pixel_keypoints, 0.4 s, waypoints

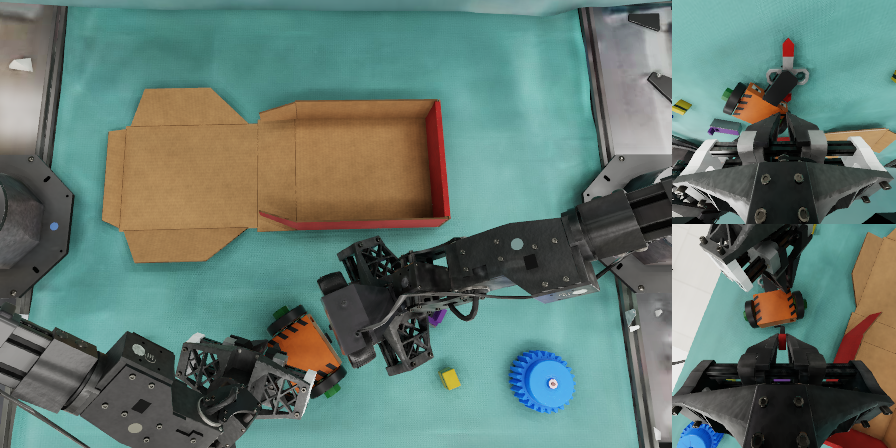R 14 123 586, -53 40 75, -39 -90 20, 11. L -90 166 600, 15 -5 99, -95 -27 13, 9. Camera 680, 2 -21 -98

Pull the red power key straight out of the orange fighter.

R616737493537739494536716490 L369750469400714476425707472
